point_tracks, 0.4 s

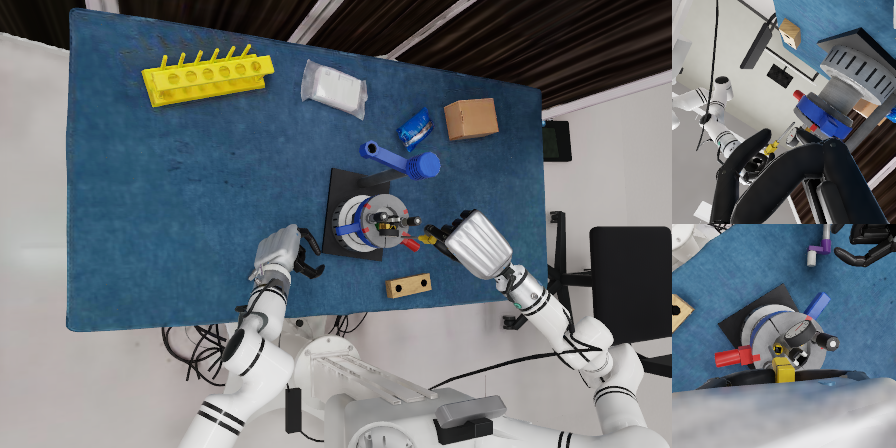R 174 24 863, -67 -1 74, -57 -63 -53, 12, tips -9 100 112, -28 111 142, -26 72 85, -38 80 64, -56 81 57. L -31 68 896, 86 11 50, -23 -79 56, 24, tips 23 96 111, 48 122 136, 41 79 83, 54 82 67, 68 86 54. Camera 967, 42 -6 -91
0: (491.0, 239.5, 0.774)
1: (435.1, 242.3, 0.871)
2: (427.1, 231.7, 0.855)
3: (-0.009, 0.100, 0.112)
4: (-0.028, 0.111, 0.142)
5: (-0.026, 0.072, 0.085)
6: (-0.038, 0.080, 0.064)
7: (-0.056, 0.081, 0.057)
10: (260.2, 255.3, 0.836)
11: (317.2, 250.4, 0.908)
12: (322.0, 269.7, 0.883)
13: (0.023, 0.096, 0.111)
14: (0.048, 0.122, 0.136)
15: (0.041, 0.079, 0.083)
16: (0.054, 0.082, 0.067)
17: (0.068, 0.086, 0.054)

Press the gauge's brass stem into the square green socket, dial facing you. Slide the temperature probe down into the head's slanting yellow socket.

0: (485.6, 239.7, 0.792)
1: (427.8, 236.7, 0.883)
2: (423.4, 230.2, 0.871)
10: (258.0, 255.8, 0.824)
11: (307.6, 249.2, 0.916)
12: (315.6, 271.1, 0.890)
13: (0.023, 0.097, 0.110)
14: (0.048, 0.121, 0.136)
